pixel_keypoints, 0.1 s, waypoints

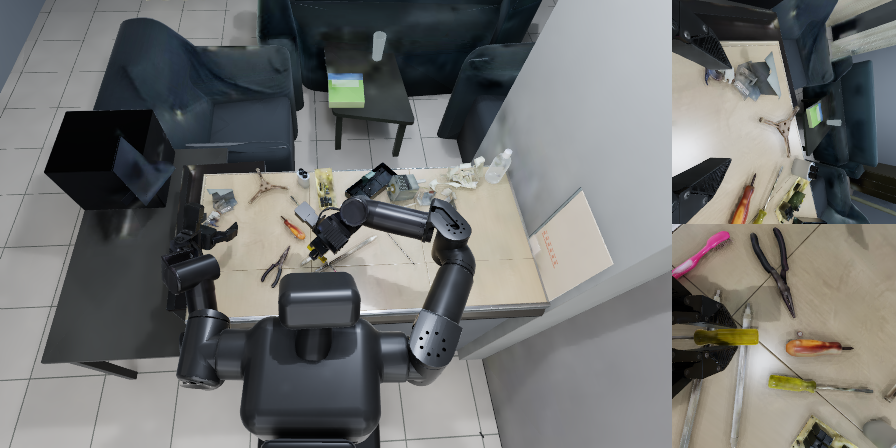R -61 96 1306, -20 31 93, 70 -62 36, 22. L -377 -16 1301, 22 -40 89, 95 27 -12, 103. Camera 1260, 2 -47 -88

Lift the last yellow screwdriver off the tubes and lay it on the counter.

R488525491479541496484536490
